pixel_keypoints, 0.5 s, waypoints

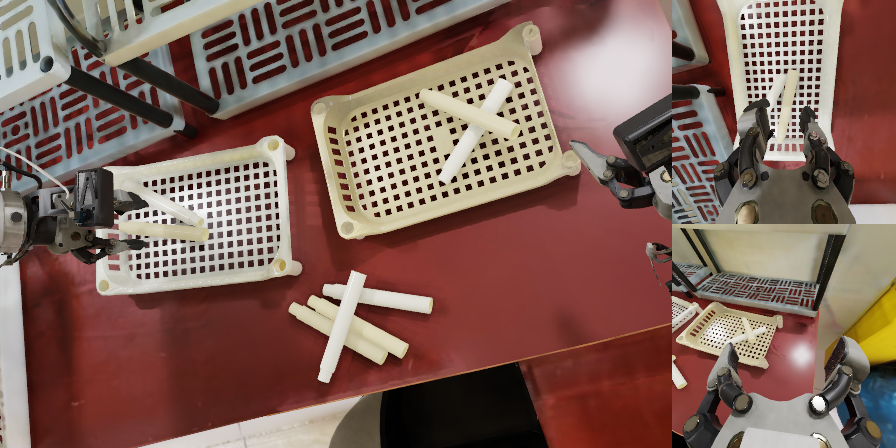R 269 -110 623, -33 -78 54, 82 -52 -25, 120. L -268 2 930, 78 2 62, 8 99 -13, 39. Camera 857, -35 -14 -93

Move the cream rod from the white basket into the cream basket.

L217480506302532510309472508
